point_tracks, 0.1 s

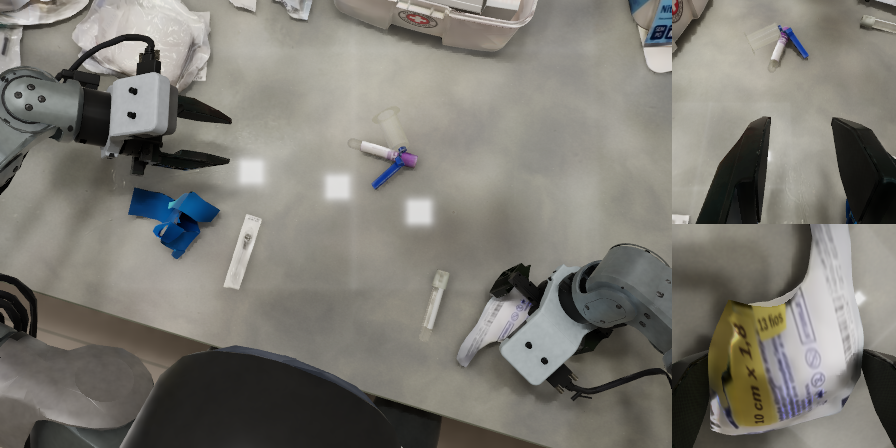R 207 103 688, -24 31 92, -69 -72 6, 77. L -115 -82 614, 86 11 50, -6 99 -12, 35. Camera 714, -2 -8 -100
0: (590.9, 294.9, 0.577)
1: (554.8, 349.2, 0.685)
2: (492.5, 285.3, 0.690)
10: (90.5, 117.1, 0.555)
11: (216.9, 168.0, 0.611)
12: (221.3, 113.8, 0.618)

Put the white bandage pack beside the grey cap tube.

0: (592.3, 294.9, 0.578)
1: (549.0, 342.4, 0.686)
2: (501.2, 292.4, 0.691)
10: (90.4, 117.3, 0.555)
11: (216.8, 168.4, 0.611)
12: (221.2, 113.7, 0.618)
